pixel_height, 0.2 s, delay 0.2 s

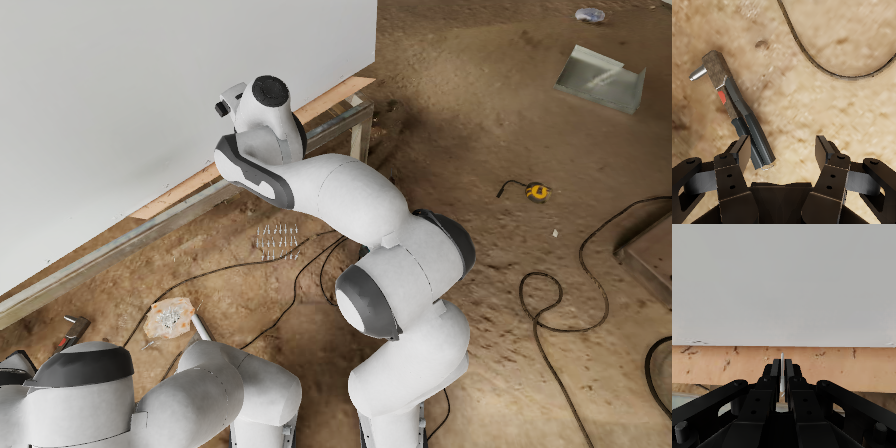R -240 786 737, -37 85 38, 72 0 69, 4. L -721 1053 195, -7 96 28, 65 26 -71, 58. Camera 1205, 0 85 53, 100 0 0

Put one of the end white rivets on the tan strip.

R241146407498500500496 L040385152500500500501
